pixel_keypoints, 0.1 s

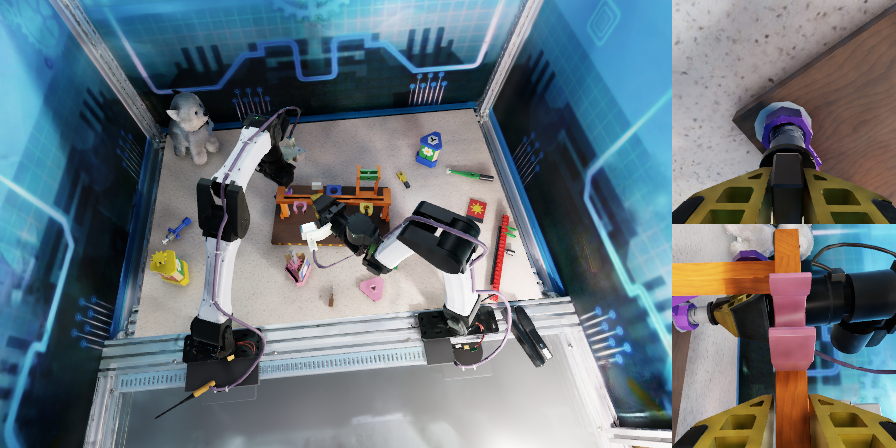R -56 -63 978, -67 -64 37, -2 -48 -87, 14. L -162 -124 1097, 9 46 88, 81 49 -33, 12. Camera 982, -2 -47 -89

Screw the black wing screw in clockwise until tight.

R509508500480468494479462506 L438406518451444517446439515
